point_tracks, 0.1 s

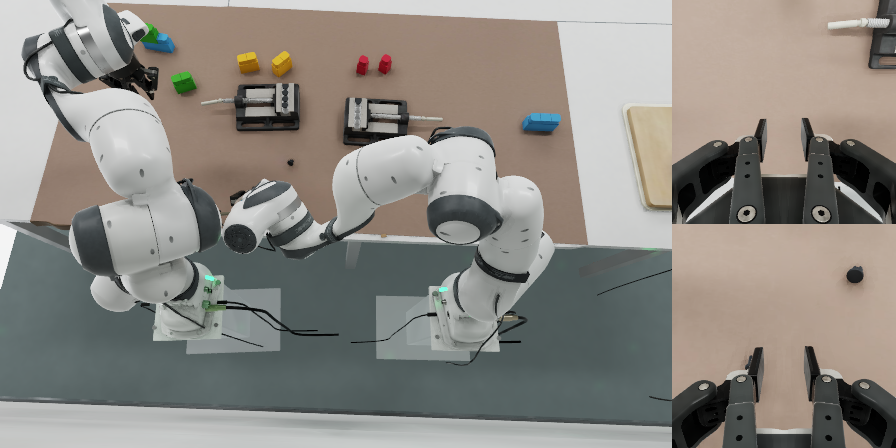R -211 -93 1195, -5 -37 93, 100 -4 3, 34. L -486 -326 1081, -1 31 95, 100 -3 2, 35. Camera 1177, 1 -31 -95
0: (254.7, 204.8, 1.084)
1: (250.5, 191.2, 1.195)
2: (270.0, 190.4, 1.196)
10: (121.3, 63.3, 0.967)
11: (154.5, 94.6, 1.082)
12: (132.7, 95.2, 1.081)

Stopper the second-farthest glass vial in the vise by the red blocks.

0: (244.5, 209.9, 1.100)
1: (240.4, 194.0, 1.208)
2: (259.7, 192.6, 1.210)
10: (121.3, 63.3, 0.967)
11: (154.5, 94.6, 1.082)
12: (132.8, 95.2, 1.081)
